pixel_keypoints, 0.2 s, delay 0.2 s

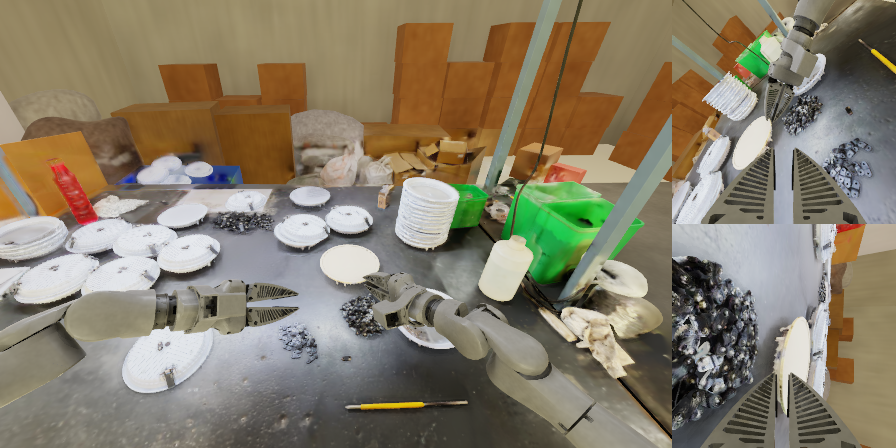R 93 162 770, -46 -8 88, -21 -96 -19, 14. L -102 178 619, 75 12 65, 9 96 -28, 23. Base. Camera 586, -1 -84 -54

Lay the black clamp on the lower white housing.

R570602447541593456538572453 L405621500456632498455599502 B500500500
